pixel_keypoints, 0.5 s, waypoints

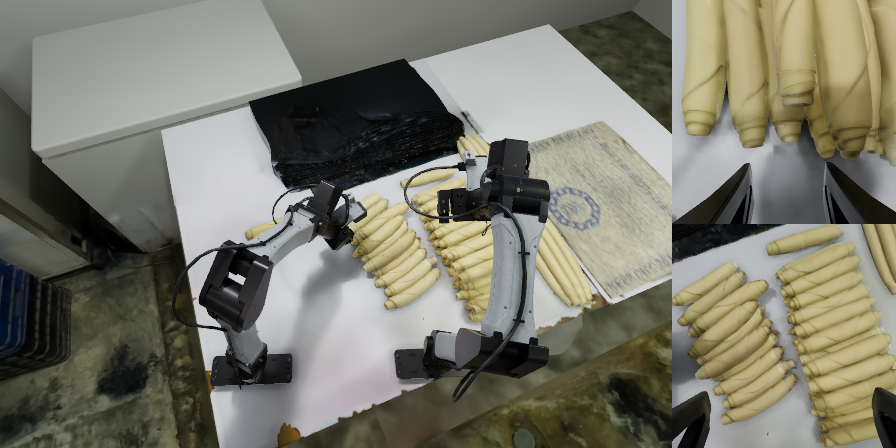R 278 -37 793, -4 2 100, 100 -6 4, 98. L 25 28 1012, 44 18 88, 58 70 -43, 44. Camera 985, 0 -49 -87

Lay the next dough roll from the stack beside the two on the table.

R650468500 L500515545522533546511513539
